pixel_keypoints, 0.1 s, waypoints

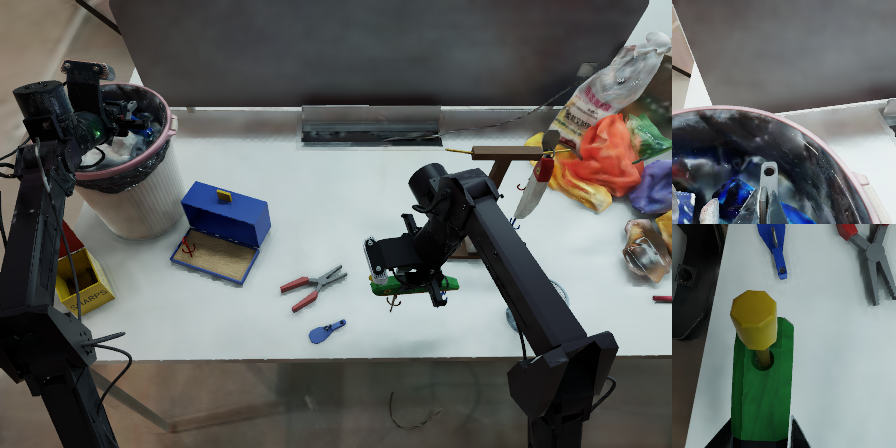R 118 99 793, -31 60 74, -18 -80 57, 24. L -389 -211 823, 11 -55 83, 99 9 -7, 3. Camera 867, 1 -57 -82

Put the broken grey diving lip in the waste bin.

R599527500568592509566578492 L249363498290326498281325498
